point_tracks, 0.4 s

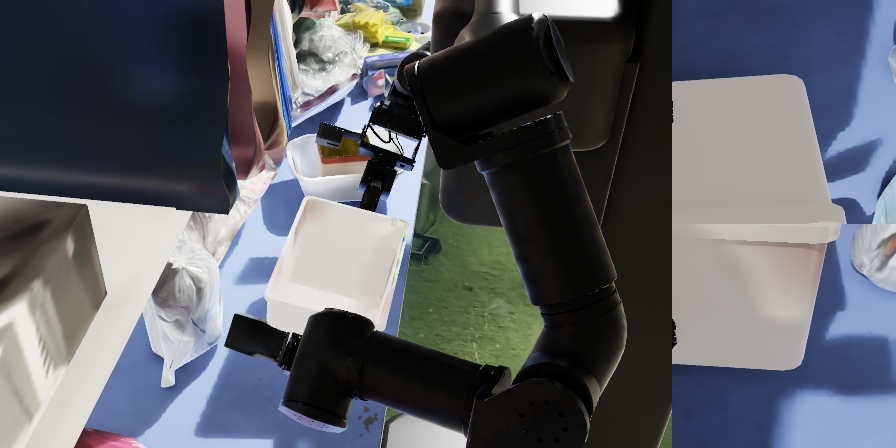R 39 17 1449, -33 93 -16, -4 15 99, 0. L -16 180 1242, 0 3 100, 33 -94 3, 0. Camera 957, 0 -79 -61
0: (381.5, 168.8, 1.468)
1: (359.3, 233.0, 1.439)
2: (358.6, 234.7, 1.459)
10: (323.6, 358.1, 1.122)
11: (327.2, 340.9, 1.242)
12: (322.7, 353.9, 1.242)

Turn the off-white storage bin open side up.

0: (379.5, 173.6, 1.470)
1: (358.3, 237.9, 1.440)
2: (358.8, 240.0, 1.459)
10: (321.8, 359.5, 1.130)
11: (327.1, 341.4, 1.250)
12: (324.2, 354.7, 1.250)
